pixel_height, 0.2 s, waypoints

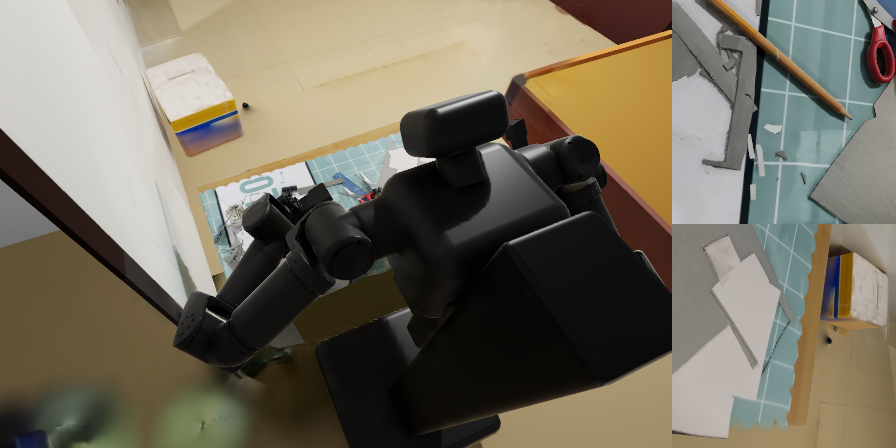R 418 857 752, -51 58 63, 79 1 62, 107. L -63 938 545, 39 90 21, 45 1 -89, 1. Camera 1006, 0 85 53, 100 0 0

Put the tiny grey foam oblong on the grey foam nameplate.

L306239057499499499499
